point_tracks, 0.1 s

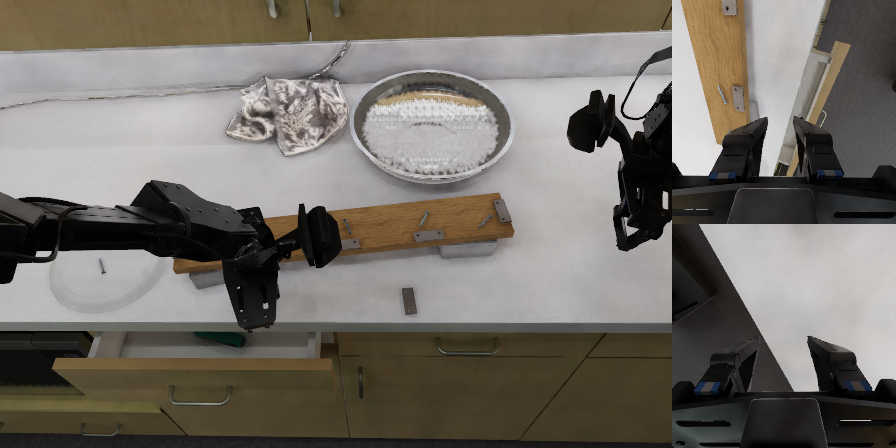R 402 2 704, 6 62 78, 37 -74 56, 62. L -112 89 714, 1 38 93, 18 91 -37, 33. Camera 715, -6 -61 -79
0: (665.3, 164.1, 0.610)
1: (624.6, 248.5, 0.682)
2: (627.8, 204.4, 0.727)
10: (240.6, 260.8, 0.603)
11: (258.6, 305.4, 0.704)
12: (253.9, 269.5, 0.724)

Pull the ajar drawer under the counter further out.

0: (665.3, 164.0, 0.611)
1: (624.6, 248.9, 0.681)
2: (627.7, 204.1, 0.728)
10: (220.9, 275.7, 0.608)
11: (232.3, 325.9, 0.703)
12: (231.2, 284.6, 0.728)
